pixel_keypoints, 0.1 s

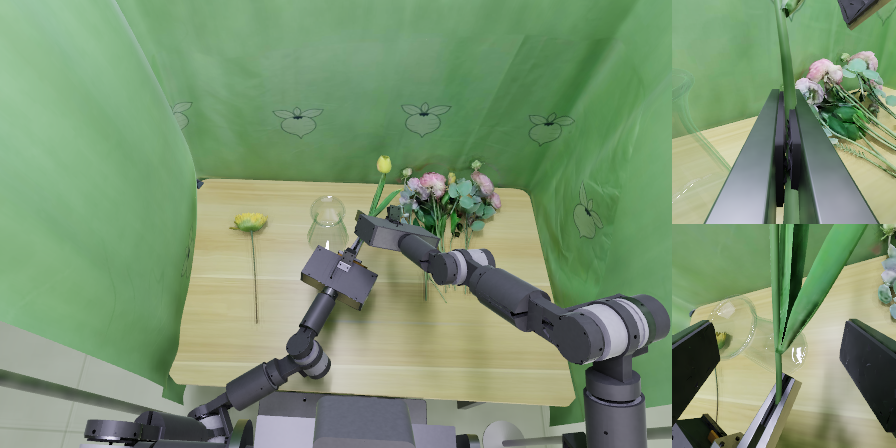R 88 -10 1126, -34 -30 89, 90 18 40, 68. L 60 39 1177, 46 -72 52, 88 43 -17, 0. Camera 1246, 1 -43 -90

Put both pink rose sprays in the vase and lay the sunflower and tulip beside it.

R561518500520488499555498501 L496582495520525496513520496
